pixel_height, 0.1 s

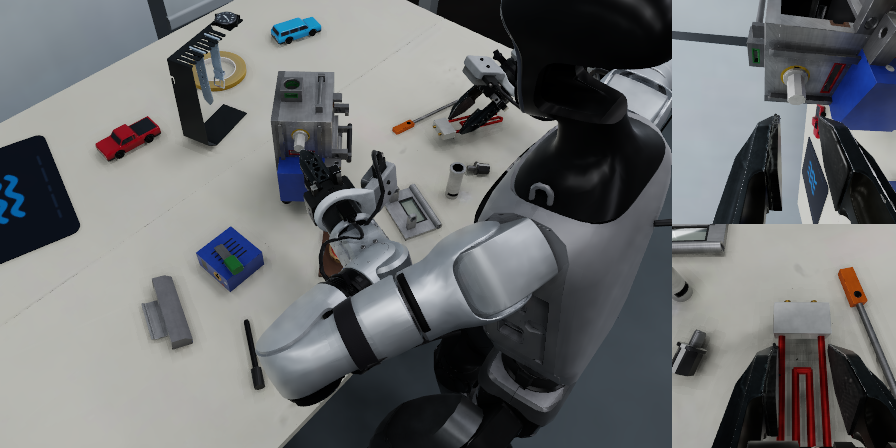R 215 674 750, -69 67 -27, -36 0 93, 33. L -39 554 533, -43 7 90, 12 99 -2, 24. Camera 711, 0 79 61, 100 0 0

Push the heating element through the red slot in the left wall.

R459122037500500500467 L315164157501510479502
